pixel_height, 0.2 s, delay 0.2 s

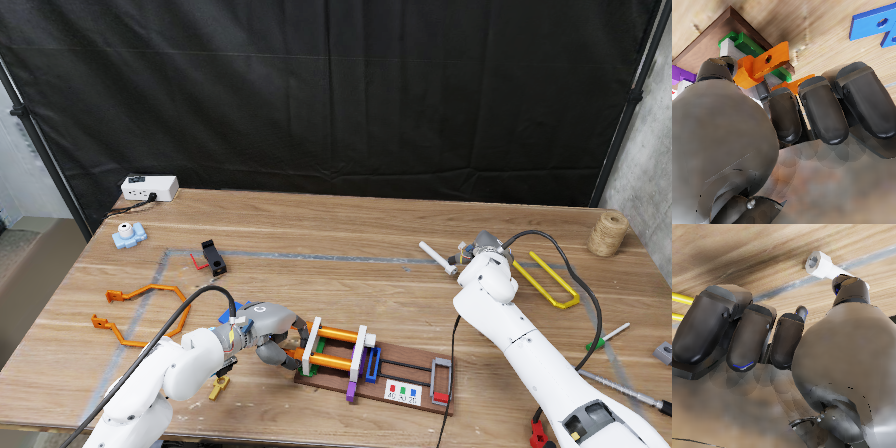R 305 771 756, -18 94 28, -83 1 -55, 40, tips -75 -138 231, -72 -188 232, -31 -138 134, -12 -143 127, 7 -146 125. L -60 775 497, 31 95 -2, 18 -4 98, 25, tips -51 154 219, -52 189 220, -18 147 127, 0 152 117, 17 159 112. Camera 836, 1 66 75, 100 -1 0

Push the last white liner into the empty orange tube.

R459262054500501501503t500500500i500500500 L300355061500500500475t500500500i500500500r500500500
